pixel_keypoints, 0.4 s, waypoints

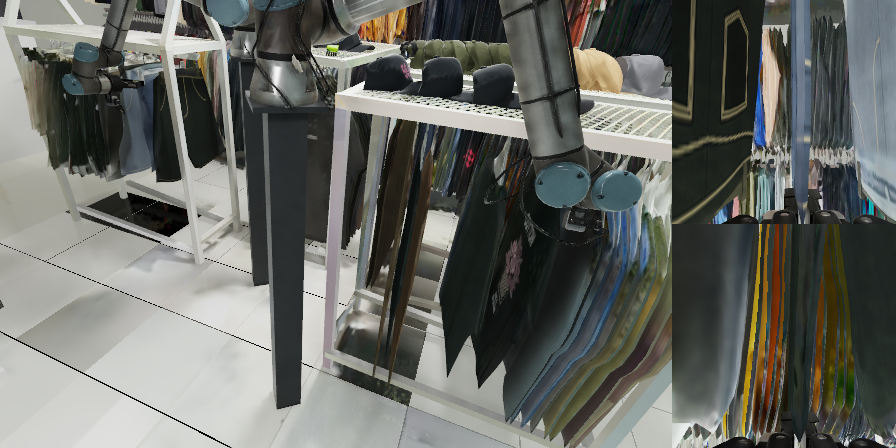R 583 -86 959, 24 -9 97, -96 -20 21, 9. L -891 -641 1662, 39 -35 85, -91 -26 31, 8. Camera 197, 7 -85 -51

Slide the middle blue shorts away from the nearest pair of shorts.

R745444462736446464715441469 L275288481295287484304289480
